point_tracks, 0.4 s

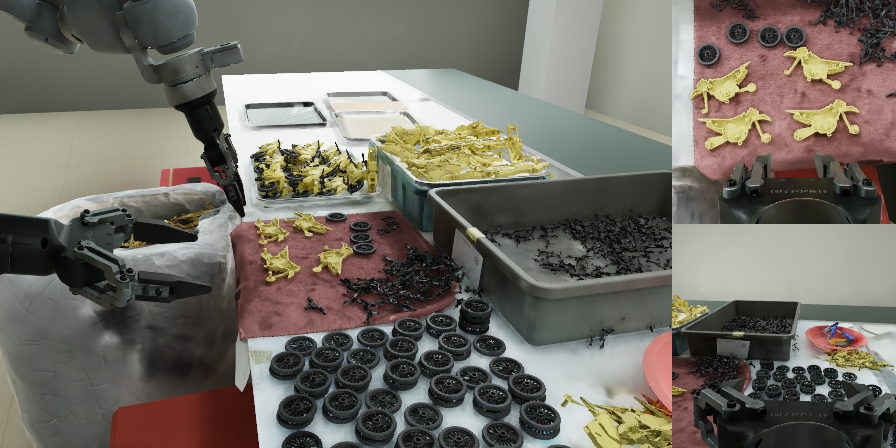R -121 33 518, 91 11 39, 32 39 -86, 102. L -150 -30 903, 31 86 41, 11 39 -91, 48. Camera 421, 0 -92 -39
0: (59.9, 247.7, 0.471)
1: (196.9, 233.5, 0.571)
2: (213.2, 292.5, 0.466)
10: (212.1, 136.1, 0.854)
11: (241.4, 213.1, 0.872)
12: (243.1, 197.8, 0.934)

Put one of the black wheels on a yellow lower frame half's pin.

10: (240.0, 143.1, 0.856)
11: (271.6, 218.2, 0.880)
12: (265.2, 203.1, 0.940)
